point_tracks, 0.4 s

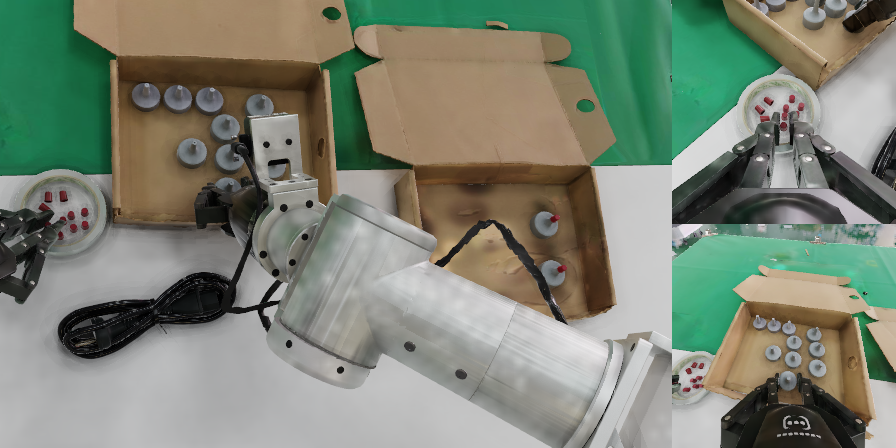R -119 -36 897, -36 -20 91, 93 -15 33, 32. L -299 3 824, 25 -27 93, 75 67 -1, 10. Camera 865, 26 -30 -92
0: (258.2, 212.1, 0.788)
1: (206.6, 194.9, 0.888)
2: (251.9, 188.5, 0.906)
10: (-34.7, 263.1, 0.712)
11: (55.6, 236.3, 0.824)
12: (34.2, 217.1, 0.824)

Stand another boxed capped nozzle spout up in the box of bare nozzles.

0: (260.4, 207.1, 0.790)
1: (203.6, 190.7, 0.889)
2: (261.9, 182.2, 0.910)
10: (-35.9, 260.6, 0.712)
11: (59.6, 238.5, 0.823)
12: (28.2, 210.3, 0.824)
